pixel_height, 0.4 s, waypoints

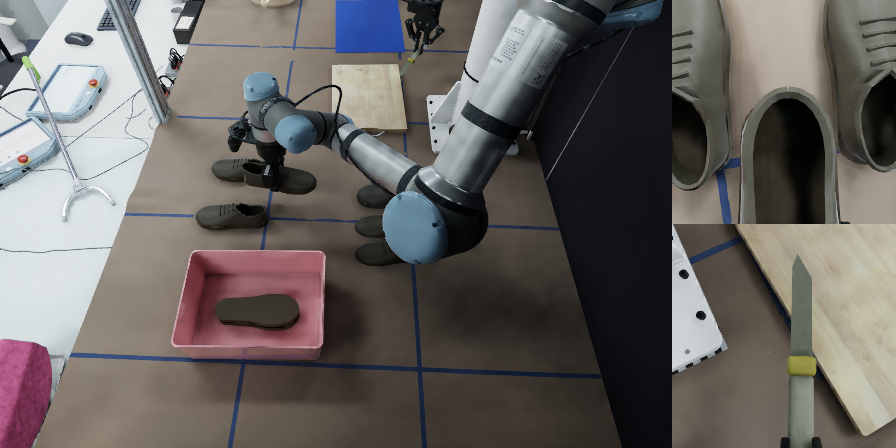R 276 929 1365, -13 97 -22, -87 0 50, 17. L -163 939 802, 1 100 0, 17 0 99, 68. Camera 1031, 0 82 57, 100 1 0

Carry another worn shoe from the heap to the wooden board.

R419050102500500500483 L276169134500500500460
